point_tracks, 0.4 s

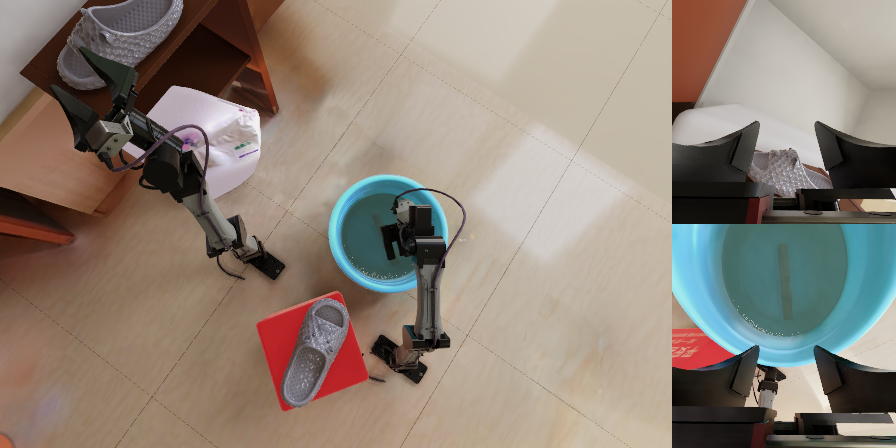R 206 67 1109, -12 -10 99, 96 -26 9, 86. L -443 -250 605, -61 -44 -66, 76 -57 -32, 87. Camera 1341, 1 -17 -99
0: (416.3, 252.6, 0.990)
1: (386.6, 250.3, 1.104)
2: (419.0, 241.1, 1.114)
10: (141.2, 119.8, 0.684)
11: (88.9, 52.1, 0.587)
12: (55.9, 96.7, 0.622)

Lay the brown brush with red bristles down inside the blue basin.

done
